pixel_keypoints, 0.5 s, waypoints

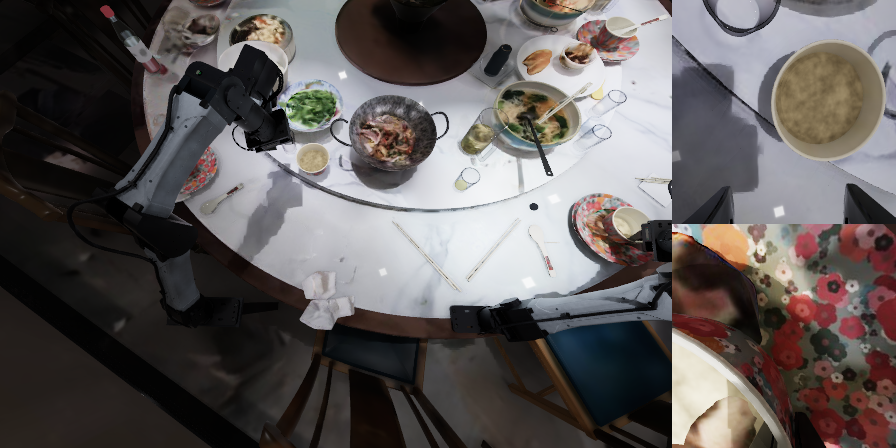R 823 49 652, 17 10 98, -2 99 -10, 7. L -141 -211 608, 20 1 98, 96 -23 -19, 45. Camera 718, -3 -31 -95

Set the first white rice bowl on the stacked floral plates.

R848524506792509508794545502 L422349500458372499434385501
